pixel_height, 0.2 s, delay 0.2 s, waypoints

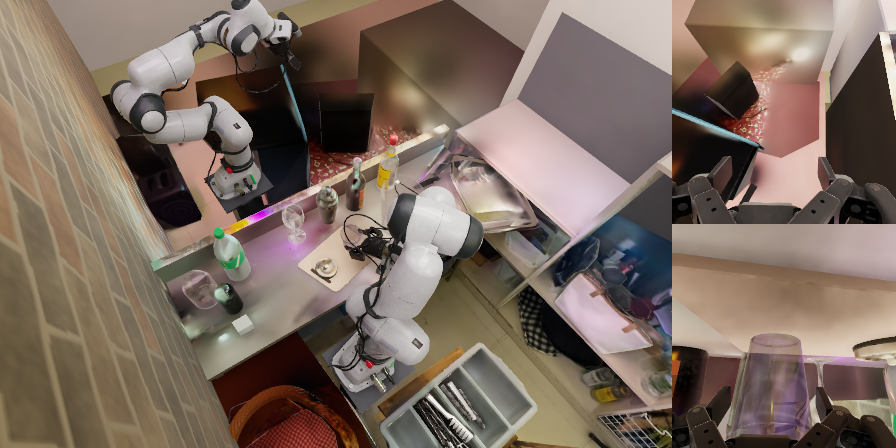R 63 1301 717, -73 43 54, -59 0 -80, 89. L -163 952 1317, 39 87 31, 59 2 -81, 90. Camera 1368, 0 86 52, 100 0 0

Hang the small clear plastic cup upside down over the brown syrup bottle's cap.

R352239067500500501486
